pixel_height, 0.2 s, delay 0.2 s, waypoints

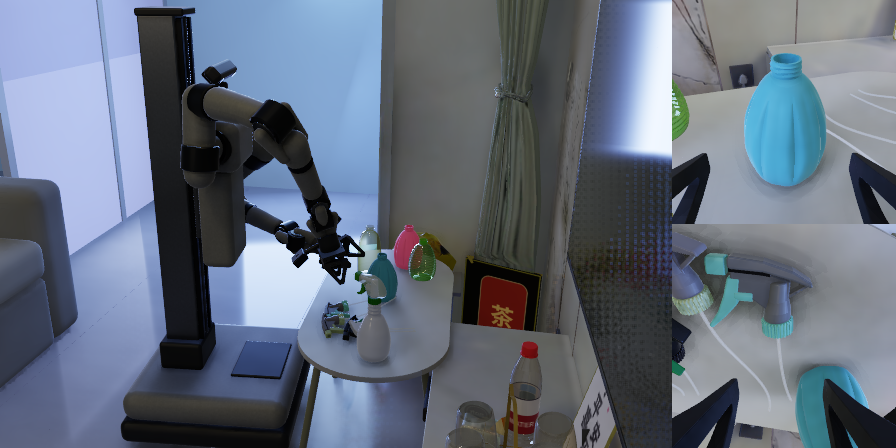R 8 770 1685, 27 96 4, -19 1 98, 52. L 55 774 1820, 87 17 -47, -47 0 -88, 90. Camera 876, 0 34 94, 100 0 0

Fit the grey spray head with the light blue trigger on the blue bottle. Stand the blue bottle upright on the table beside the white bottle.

R339281093501494501501 L354259103500500500501
